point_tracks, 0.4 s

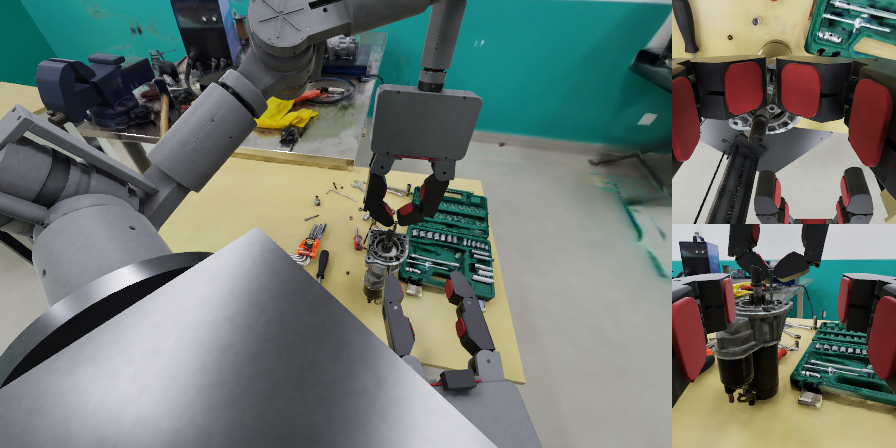R 164 115 551, -6 -77 64, 100 -4 4, 106. L 141 2 664, -6 81 58, 99 12 -6, 2. Base. Head 46 48. Camera 690, 0 -67 -75
0: (440.7, 351.2, 0.474)
1: (389.4, 286.6, 0.548)
2: (455.0, 283.1, 0.553)
10: (408.7, 177.3, 0.595)
11: (402.7, 225.4, 0.664)
12: (393.1, 224.3, 0.665)
base: (0.000, 0.000, 0.000)
head: (0.799, 0.843)

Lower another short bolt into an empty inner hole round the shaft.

0: (440.8, 351.2, 0.474)
1: (389.7, 286.6, 0.548)
2: (455.0, 283.1, 0.553)
10: (408.1, 179.4, 0.599)
11: (401.8, 226.9, 0.668)
12: (393.0, 225.9, 0.669)
head: (0.798, 0.843)
